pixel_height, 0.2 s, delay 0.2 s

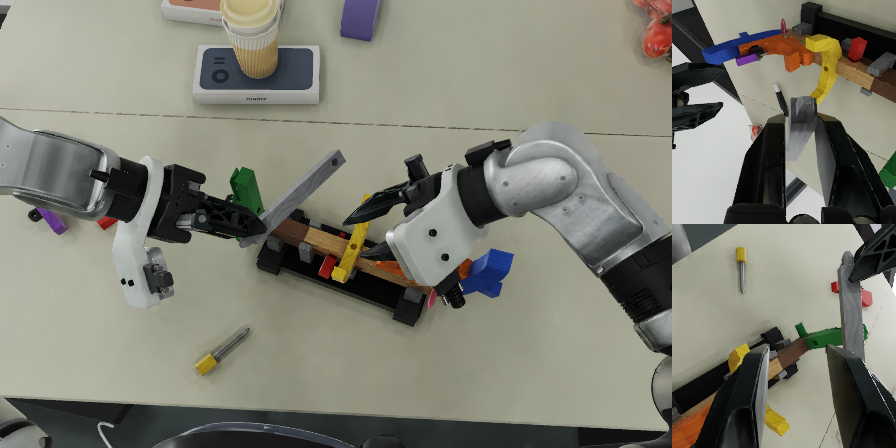R 24 470 200, -79 61 -6, -50 -56 66, 29. L -80 480 210, 76 65 0, -62 73 31, 14. Camera 683, 0 91 41, 100 0 0

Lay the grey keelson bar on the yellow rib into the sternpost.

R363237213500500500501 L272255199499511490486
